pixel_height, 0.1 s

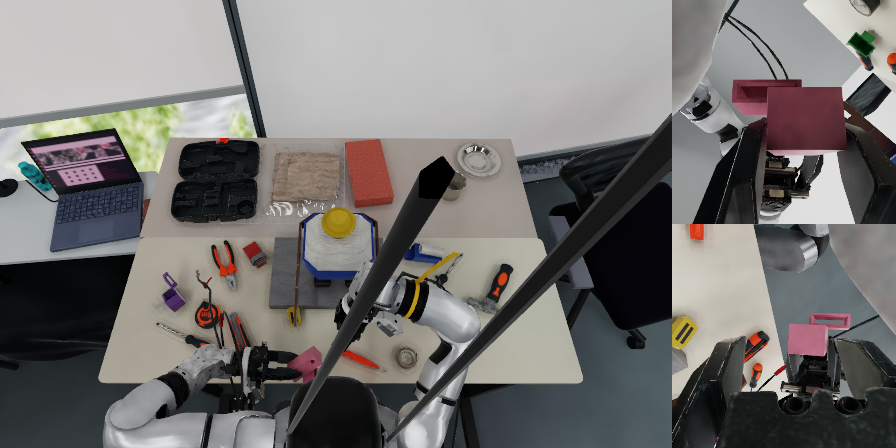R 4 770 176, -36 86 -35, -12 -42 -90, 55. L -77 819 132, 99 13 -4, -5 61 79, 32. Camera 981, 0 87 49, 100 0 0

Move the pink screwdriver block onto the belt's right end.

R328340210497493498499 L298363162507504504468
